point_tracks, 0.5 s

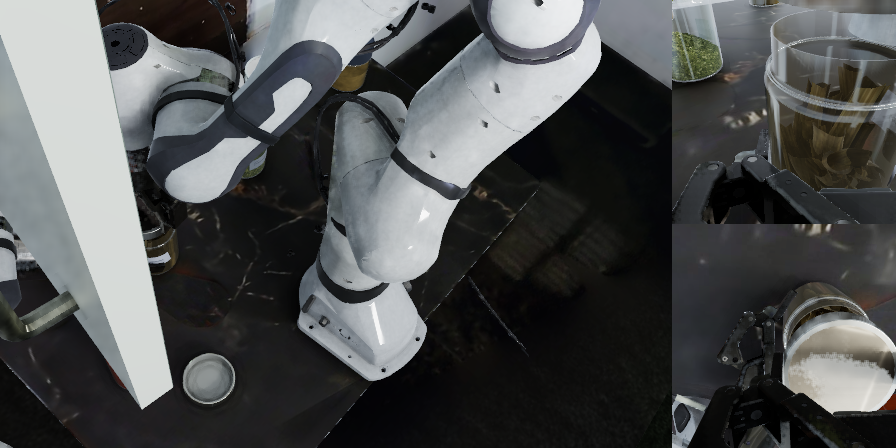R -283 -17 978, -15 50 85, 83 53 -17, 77. L -291 34 1070, 85 -3 52, 30 84 -44, 81. Camera 1004, 15 -50 -85
0: (137.3, 166.9, 0.875)
1: (121.0, 195.8, 0.986)
2: (171.9, 230.4, 0.970)
10: (80.4, 248.3, 1.008)
11: (163.5, 271.7, 1.048)
12: (152.5, 218.9, 1.093)

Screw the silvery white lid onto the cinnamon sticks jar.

0: (134.4, 168.7, 0.878)
1: (128.8, 204.5, 0.985)
2: (158.4, 224.7, 0.976)
10: (80.1, 248.2, 1.007)
11: (161.1, 260.8, 1.056)
12: (154.6, 229.0, 1.083)
